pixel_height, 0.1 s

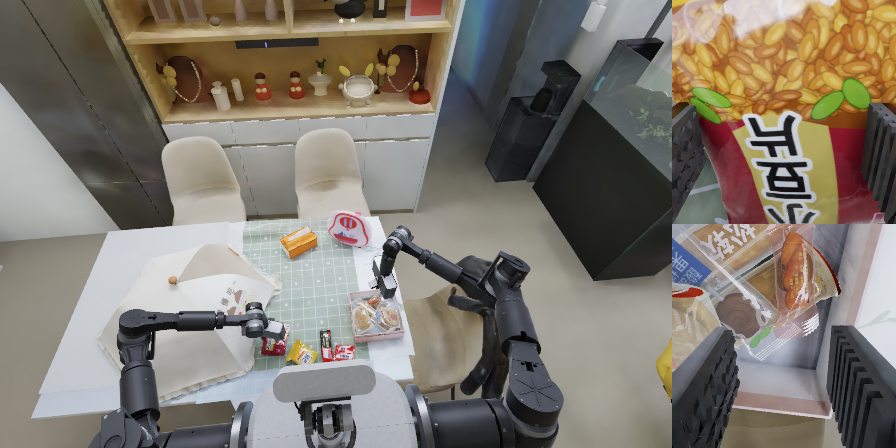R 146 1207 657, -5 100 -1, -26 0 96, 31. L -293 1318 514, 2 100 3, 98 -1 -21, 53. Camera 1342, -2 77 64, 100 2 0

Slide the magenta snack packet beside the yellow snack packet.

R381292130500500501499 L269342023499500500498
